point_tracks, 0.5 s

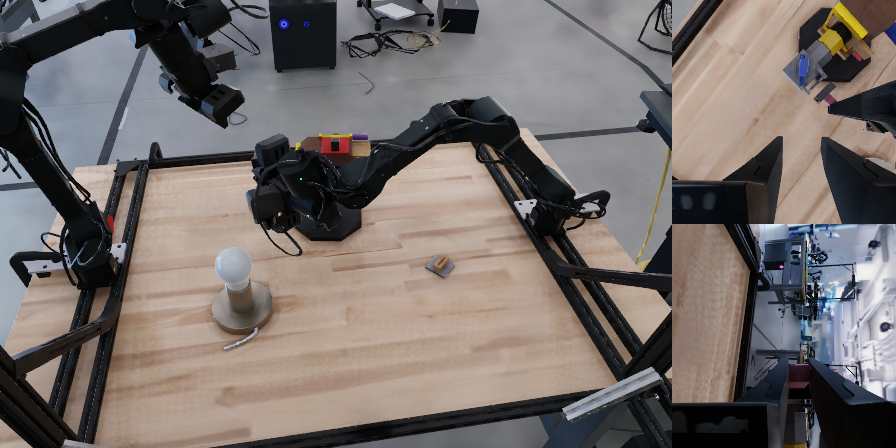R -152 -97 915, -70 -35 63, -9 -82 -56, 12. L -215 -189 857, 27 55 79, 70 46 -55, 23. Camera 726, 0 -73 -69
0: (297.8, 193.4, 0.840)
1: (259.6, 181.6, 0.924)
2: (256.6, 167.4, 0.906)
10: (183.8, 67.8, 0.762)
11: (225.2, 124.8, 0.845)
12: (212.1, 117.0, 0.869)

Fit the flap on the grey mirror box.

0: (298.3, 192.2, 0.846)
1: (259.7, 177.9, 0.926)
2: (257.9, 168.9, 0.915)
10: (183.8, 67.8, 0.763)
11: (225.2, 124.9, 0.846)
12: (211.9, 116.9, 0.870)
